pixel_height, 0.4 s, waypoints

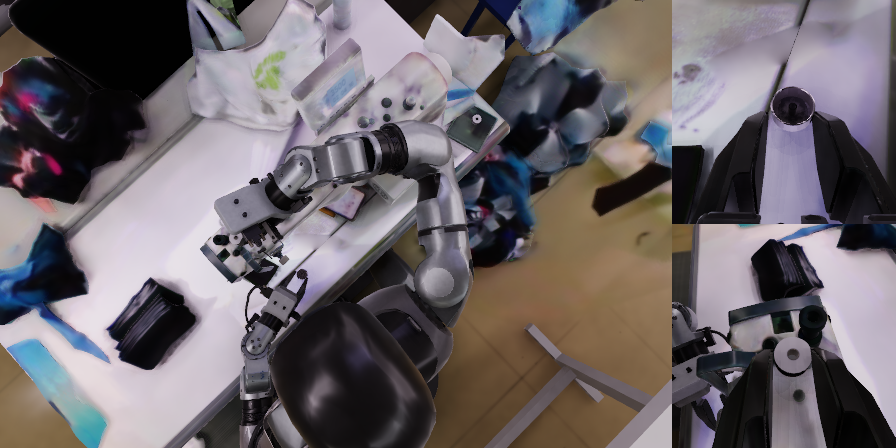R -151 523 18, -68 54 -50, -55 7 83, 19. L -82 759 -73, 45 52 73, 85 -1 -52, 24. Camera 792, 0 100 7, 100 0 0

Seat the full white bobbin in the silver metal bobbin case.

R240234269500500500494 L321269049501505501494
